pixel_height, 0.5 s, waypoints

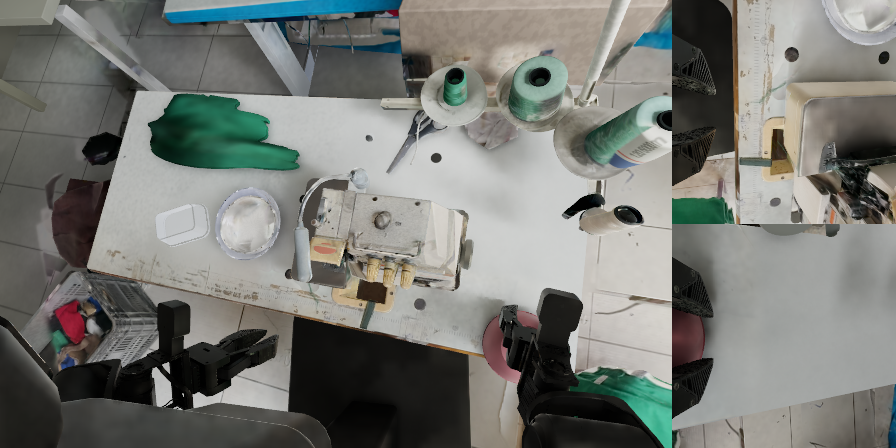R 157 823 -10, 13 90 43, 96 -1 -26, 41. L -327 715 -56, 39 87 30, 92 -34 -21, 31. Camera 858, -26 94 21, 97 26 0

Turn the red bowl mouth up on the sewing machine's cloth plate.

R529319034500500501499 L269337143500500500501
